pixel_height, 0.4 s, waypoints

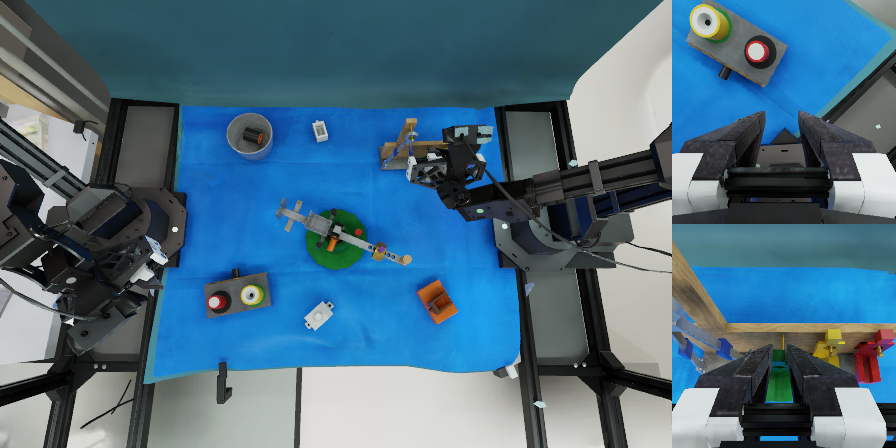R 232 662 326, -6 59 80, 100 1 6, 11. L -308 567 11, 23 94 -25, -75 1 -66, 28. Camera 772, 2 97 23, 100 -2 0

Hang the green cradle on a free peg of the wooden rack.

R435151107501501498489 L151293205500500500501
